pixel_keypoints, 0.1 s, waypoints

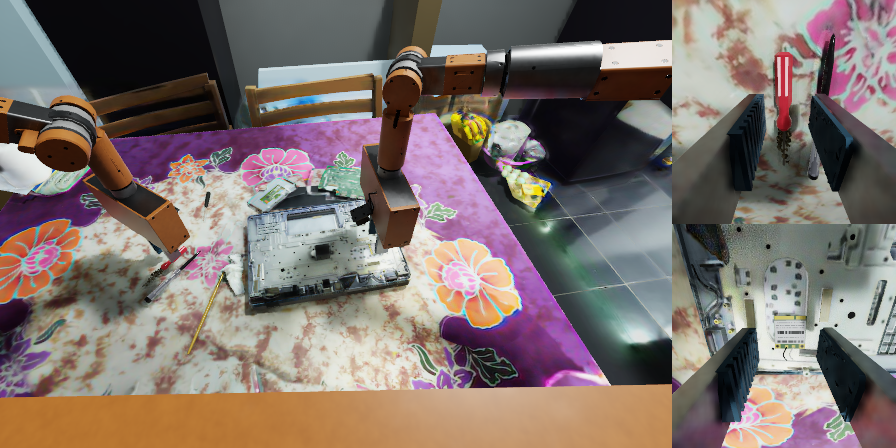R 81 26 609, 0 66 75, -19 -74 65, 38. L -328 50 618, -1 64 77, 85 41 -33, 27. Base. Head 0 52. Camera 552, 0 -63 -77

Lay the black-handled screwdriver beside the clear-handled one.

R550448489546534495539502489 L301472491338543494324529491 B500500500 E500499
